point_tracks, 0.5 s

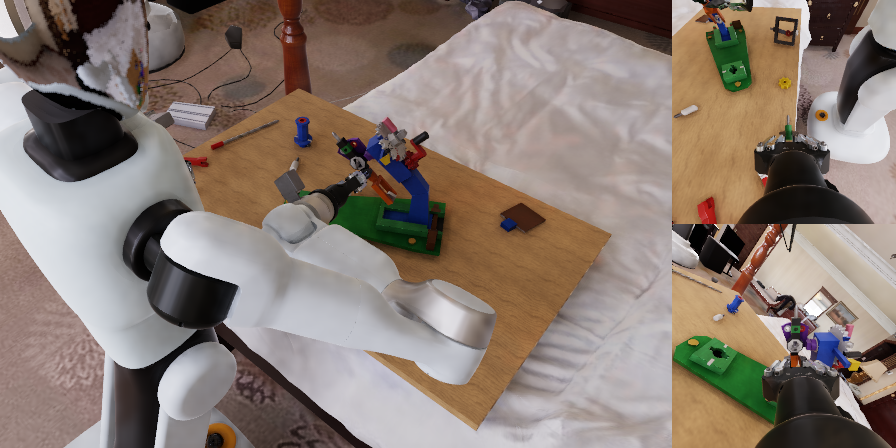R 66 -110 1197, 51 -42 75, 66 -38 -65, 20. L -325 -30 1288, 42 82 40, -56 57 -60, 15. Camera 1003, 0 -72 -70
0: (338.4, 194.1, 1.106)
1: (360.0, 177.3, 1.210)
2: (372.6, 169.3, 1.184)
10: (169.4, 166.9, 1.240)
11: (191.5, 215.3, 1.277)
12: (202.2, 206.8, 1.298)

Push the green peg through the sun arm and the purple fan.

0: (338.4, 194.2, 1.106)
1: (363.0, 175.5, 1.203)
2: (369.3, 171.4, 1.190)
10: (182.2, 152.1, 1.190)
11: (214.3, 197.3, 1.232)
12: (218.2, 192.2, 1.247)
